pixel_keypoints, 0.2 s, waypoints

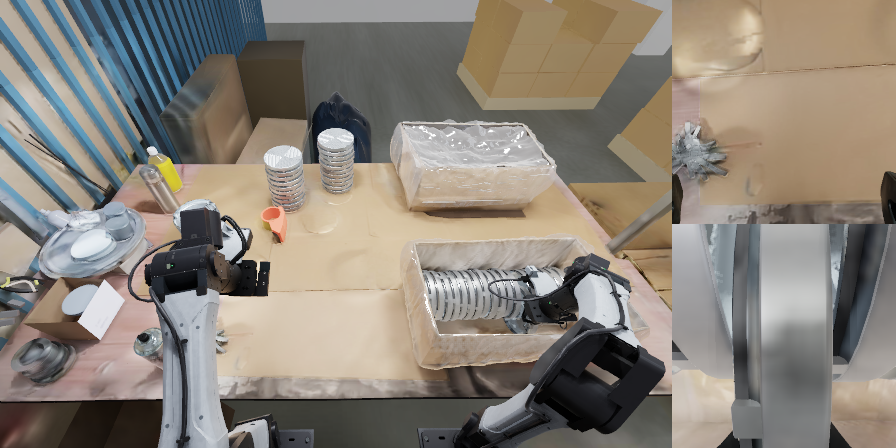R 513 246 755, -1 53 85, 100 -1 2, 20. L -202 120 615, 1 24 97, 100 2 -2, 98. Camera 838, 0 -66 -75

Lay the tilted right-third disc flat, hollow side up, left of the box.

R727614476691635481698634480 L384577500435584500378582500
